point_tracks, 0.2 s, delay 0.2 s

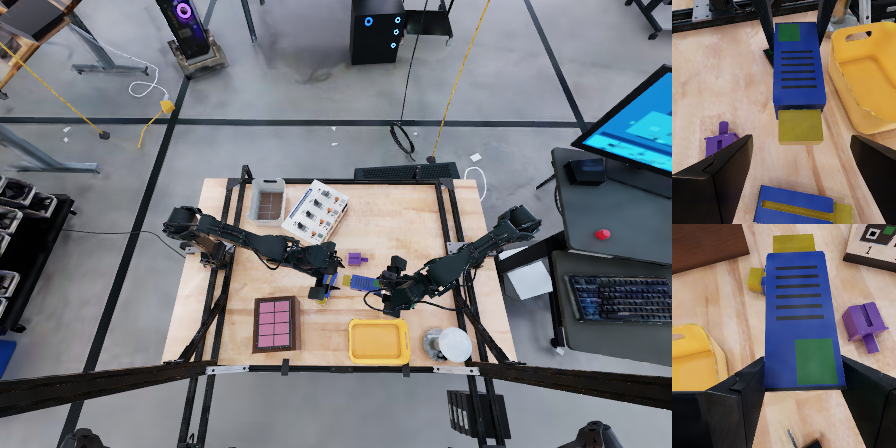R 136 203 892, -60 20 78, 21 -90 39, 44. L 10 171 885, 72 40 56, -21 90 -38, 64. Camera 1054, 0 -40 -91
0: (407.9, 285.9, 0.799)
1: (376.7, 296.8, 0.879)
2: (379.6, 277.2, 0.904)
10: (310.3, 265.2, 0.817)
11: (336.6, 290.2, 0.868)
12: (341.8, 264.8, 0.901)

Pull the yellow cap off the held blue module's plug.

0: (407.9, 286.0, 0.799)
1: (377.0, 294.6, 0.882)
2: (379.3, 279.4, 0.901)
10: (316.5, 267.7, 0.830)
11: (342.0, 292.4, 0.881)
12: (347.0, 267.1, 0.914)
